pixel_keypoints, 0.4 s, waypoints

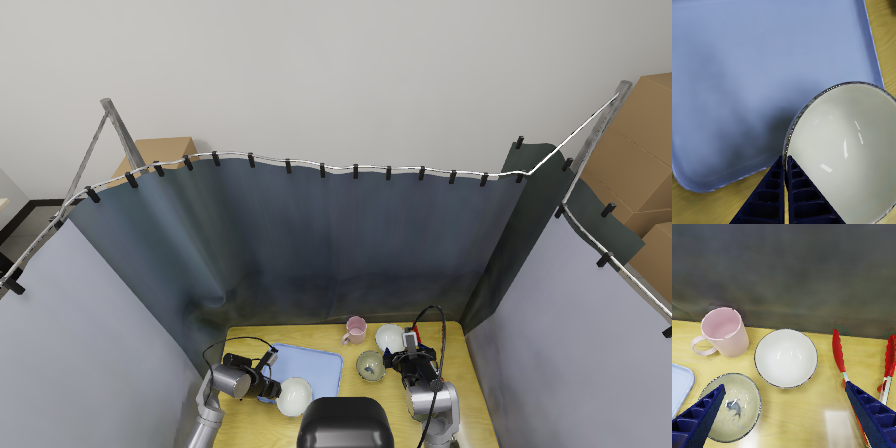R 227 418 1125, -9 -16 98, 99 -13 7, 103. L -199 586 1167, 43 45 78, 85 9 -52, 5. Camera 1333, -3 -69 -72

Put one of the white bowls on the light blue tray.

L416701561436703567433703560
